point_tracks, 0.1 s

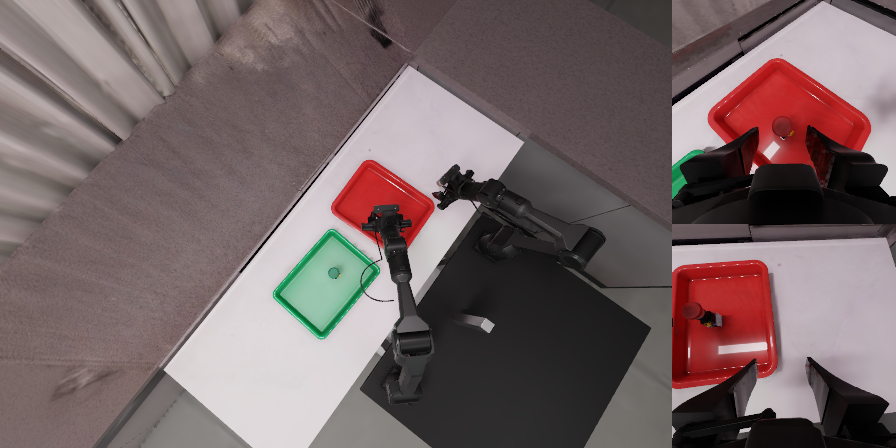R 352 -123 1169, -37 -17 91, 67 -73 14, 61. L 156 -31 1173, -6 -47 88, 100 -8 2, 61. Camera 1273, 0 -19 -98
0: (466.5, 190.4, 1.060)
1: (433.3, 196.1, 1.164)
2: (448.6, 178.8, 1.175)
10: (389.3, 232.2, 1.067)
11: (394.4, 213.8, 1.174)
12: (370.5, 215.7, 1.172)

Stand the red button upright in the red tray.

0: (466.4, 190.5, 1.060)
1: (433.2, 196.2, 1.164)
2: (448.6, 178.9, 1.175)
10: (389.8, 233.8, 1.057)
11: (395.0, 215.5, 1.164)
12: (370.7, 217.6, 1.163)
